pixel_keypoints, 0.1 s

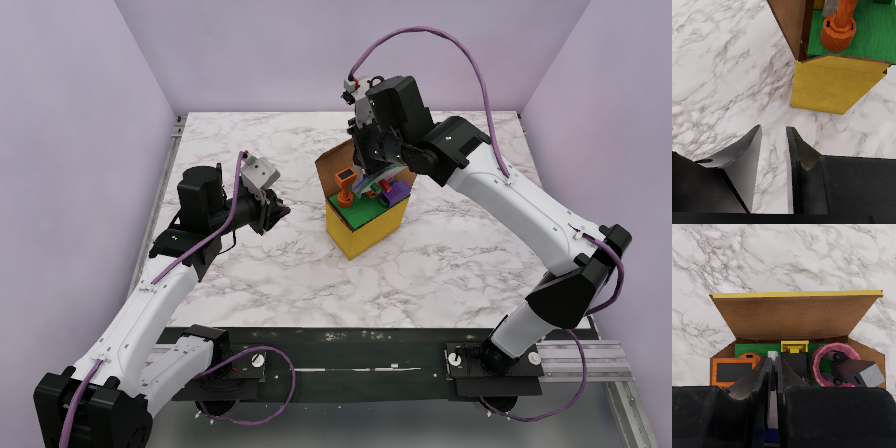R 44 -135 698, -45 -26 85, 82 -49 29, 6. L -114 -41 740, 69 -38 62, 68 64 -36, 20. Camera 848, 0 -48 -88

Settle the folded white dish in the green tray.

R557411501519405503526397500 L398504500452479501442464498
